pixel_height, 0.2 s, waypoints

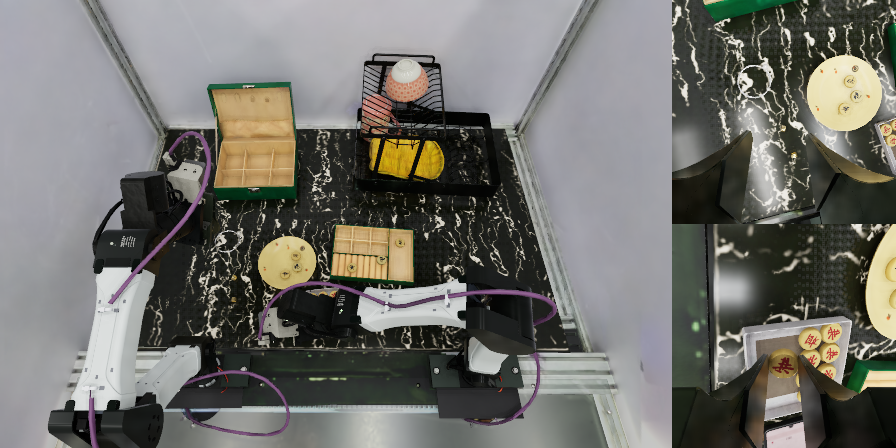R -67 888 264, -46 86 21, -13 -30 95, 25. L -282 702 414, 19 67 72, 97 -1 -25, 45. Camera 950, -1 86 51, 100 1 0

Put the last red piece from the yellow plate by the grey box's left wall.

R312320053502501498490 L206222246503500501501
